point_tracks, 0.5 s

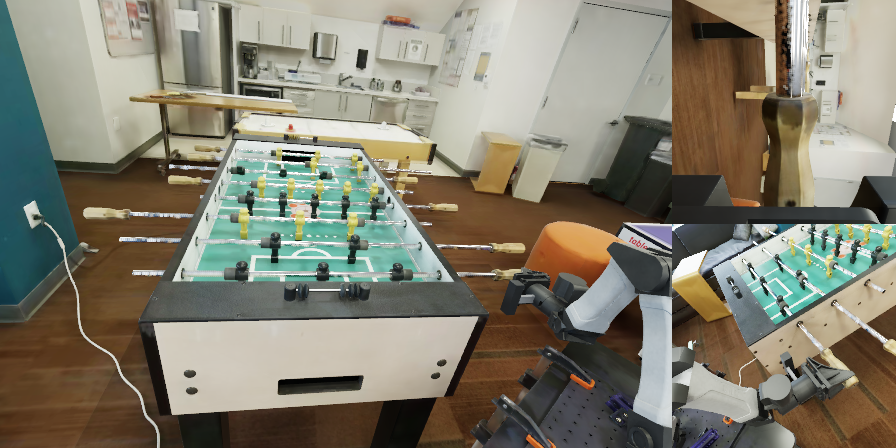R 563 154 976, -20 -37 91, 10 -93 -36, 30. Camera 607, 11 -87 -47
0: (556.4, 298.5, 0.867)
1: (521.2, 282.6, 0.985)
2: (526.3, 267.9, 0.967)

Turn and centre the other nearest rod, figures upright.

0: (558.3, 299.7, 0.860)
1: (519.5, 288.1, 0.982)
2: (528.2, 263.8, 0.952)
